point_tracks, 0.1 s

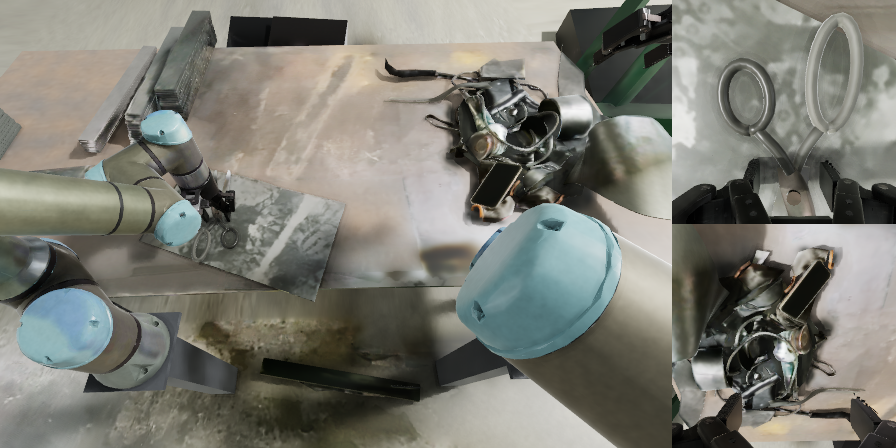R 489 -282 554, -4 7 100, -100 0 -4, 88. L -316 -19 857, 0 52 86, -100 8 -5, 52. Camera 745, 0 -52 -86
0: (701.8, 9.5, 0.435)
1: (650.2, 61.1, 0.556)
2: (589.9, 59.9, 0.552)
10: (201.1, 189.4, 0.754)
11: (203.5, 217.8, 0.855)
12: (231.0, 215.8, 0.859)

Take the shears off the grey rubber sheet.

10: (201.8, 190.4, 0.758)
11: (204.2, 218.7, 0.859)
12: (231.4, 216.6, 0.862)
